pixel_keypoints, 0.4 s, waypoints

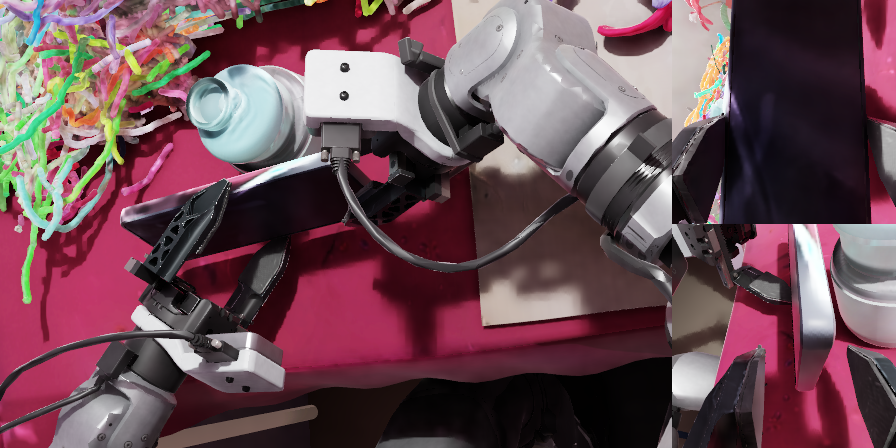R 13 -27 723, -53 38 75, 1 -89 46, 44. L -60 -3 756, 56 -83 9, 47 40 79, 77. Camera 721, -43 -7 -90

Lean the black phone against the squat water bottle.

R630314499519459514520420486 L345700489470521482413450499
